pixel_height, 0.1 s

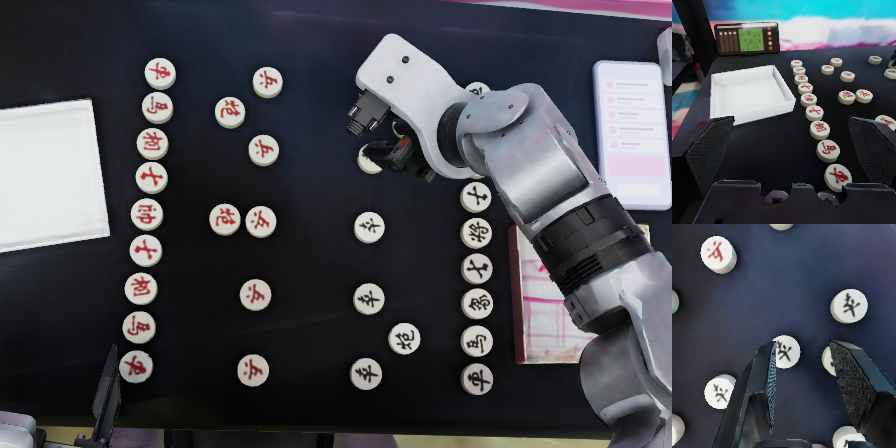R 116 667 213, -40 88 26, 59 3 81, 35. L -138 609 27, 15 29 94, 99 1 -16, 82. Camera 701, 11 97 20, 99 -11 0

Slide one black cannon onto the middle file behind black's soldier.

R413120032502506500501
